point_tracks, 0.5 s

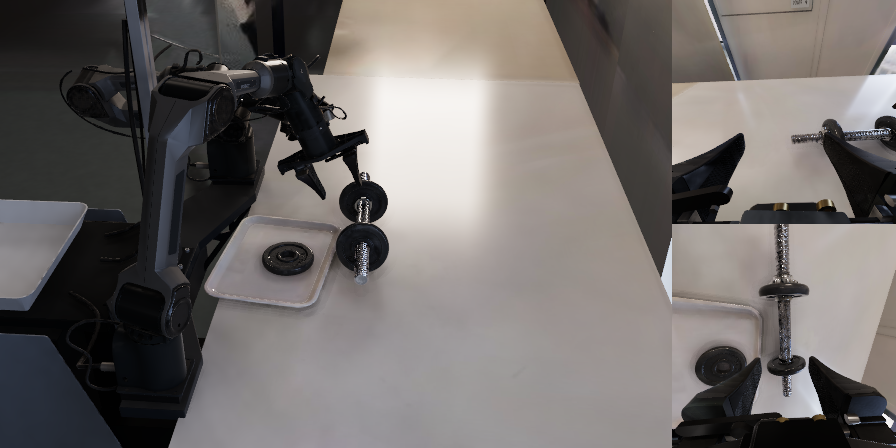R 6 -70 1430, 40 77 50, 91 -31 -25, 62. L -23 -202 1600, 93 33 15, -7 57 -82, 100. Camera 841, 0 -85 -53
0: (310.8, 127.8, 1.370)
1: (318.0, 191.9, 1.440)
2: (360.8, 176.6, 1.419)
10: (266.9, 99.8, 1.582)
11: (321.9, 136.0, 1.551)
12: (326.8, 107.8, 1.650)

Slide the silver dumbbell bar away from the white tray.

0: (309.6, 127.3, 1.377)
1: (317.6, 191.7, 1.445)
2: (359.9, 175.5, 1.426)
